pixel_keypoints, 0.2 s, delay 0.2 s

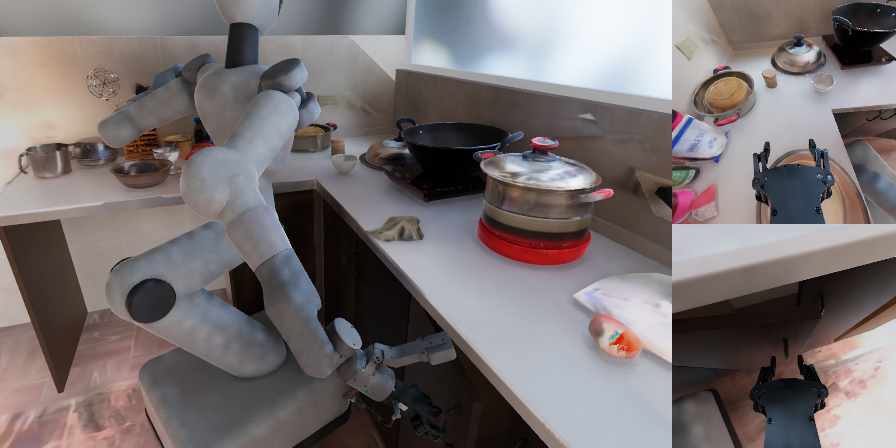R 180 351 748, 74 59 33, 6 42 -90, 40. L -318 -396 1597, 76 43 50, 32 42 -85, 70. Camera 501, 0 -91 -42

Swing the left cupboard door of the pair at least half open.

R557749502598777499607815506
